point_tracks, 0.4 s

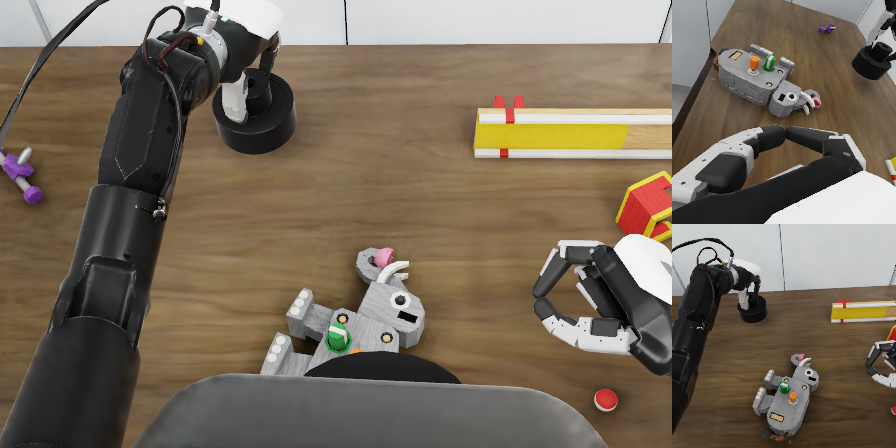R 185 70 820, -85 13 52, 3 -96 27, 0, tips -5 135 174, -4 152 172, -14 122 115, -33 124 111, -52 127 109. L -94 -148 999, 5 52 85, 39 -80 46, 44, tips 10 109 183, 8 173 178, 17 123 114, 36 124 110, 55 127 108. Camera 864, -6 -52 -85
0: (672.4, 288.8, 0.758)
1: (537.0, 310.9, 0.818)
2: (536.2, 289.5, 0.823)
3: (-0.005, 0.135, 0.174)
4: (-0.004, 0.152, 0.172)
5: (-0.014, 0.122, 0.115)
6: (-0.033, 0.124, 0.111)
7: (-0.052, 0.127, 0.109)
10: (235.7, 15.2, 0.897)
11: (264.0, 71.5, 1.014)
12: (239.3, 113.5, 0.984)
13: (0.010, 0.109, 0.183)
14: (0.008, 0.173, 0.178)
15: (0.017, 0.123, 0.114)
16: (0.036, 0.124, 0.110)
17: (0.055, 0.127, 0.108)

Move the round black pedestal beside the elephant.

0: (672.3, 288.7, 0.758)
1: (537.0, 311.1, 0.818)
2: (536.2, 289.7, 0.823)
3: (-0.005, 0.134, 0.175)
4: (-0.004, 0.151, 0.172)
10: (247.9, 26.7, 0.909)
11: (271.8, 87.8, 1.021)
12: (254.0, 116.2, 1.001)
13: (0.010, 0.108, 0.183)
